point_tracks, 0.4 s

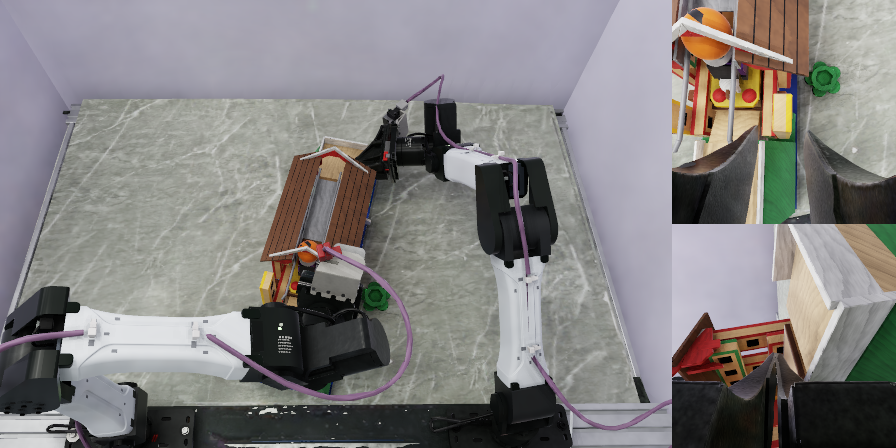R 28 -112 1089, -97 0 23, 20 54 82, 0. L -6 117 848, 17 -47 87, 97 21 -8, 33. Camera 974, 3 -52 -85
0: (412.0, 165.2, 1.061)
1: (349.5, 163.5, 1.081)
2: (351.3, 169.9, 1.097)
10: (315.7, 353.5, 0.744)
11: (349.0, 304.6, 0.845)
12: (315.0, 297.0, 0.850)

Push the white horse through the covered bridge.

10: (316.9, 350.1, 0.769)
11: (350.2, 303.6, 0.871)
12: (316.7, 295.8, 0.876)
